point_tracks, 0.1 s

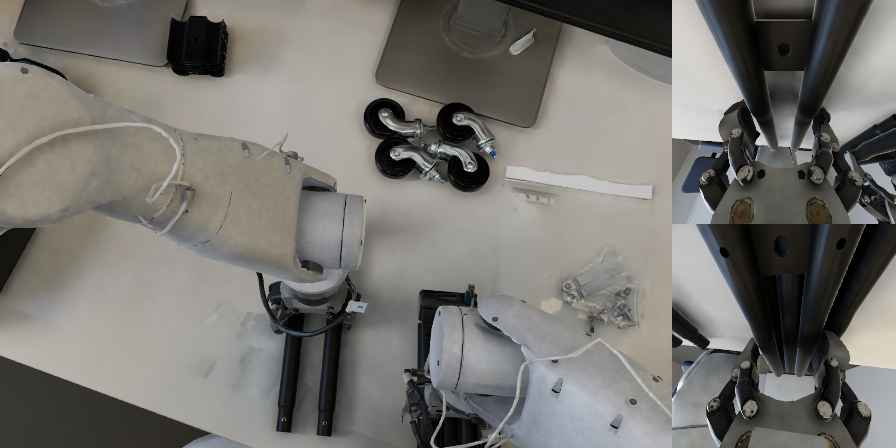R 136 232 831, -2 46 89, 100 7 -2, 77. L -27 124 891, -2 48 88, 100 7 -2, 78. Camera 898, 0 -30 -96
0: (464.8, 389.1, 0.725)
1: (407.4, 410.1, 0.832)
2: (486.0, 416.1, 0.830)
10: (314.3, 281.3, 0.786)
11: (352.6, 320.9, 0.890)
12: (278.5, 315.1, 0.892)

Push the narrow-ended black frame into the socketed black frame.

0: (464.2, 391.0, 0.726)
1: (423.5, 413.8, 0.832)
2: (469.1, 417.1, 0.831)
10: (314.5, 279.9, 0.785)
11: (337.3, 318.5, 0.890)
12: (294.1, 315.1, 0.891)
